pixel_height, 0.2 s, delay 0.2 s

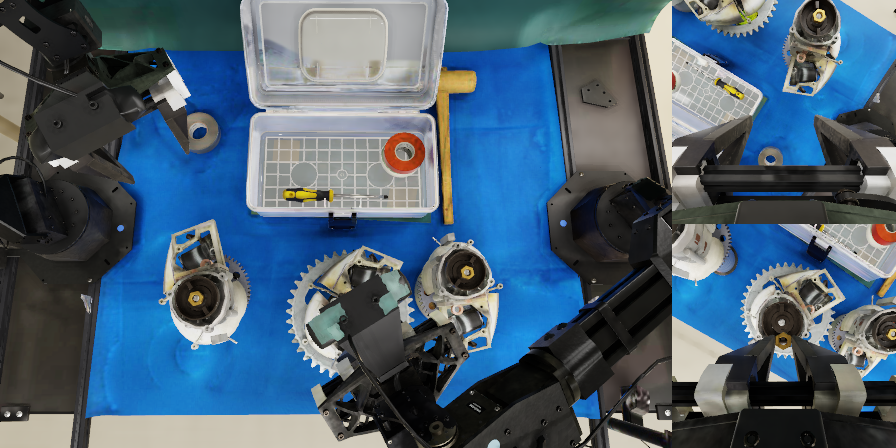R 36 527 -29, -22 91 34, 86 1 51, 17. L -209 477 178, 22 90 -37, -86 1 -51, 62. Camera 784, 0 98 21, 100 0 0

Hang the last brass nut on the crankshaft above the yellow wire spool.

R365345251501501502483 L153157307500500500501
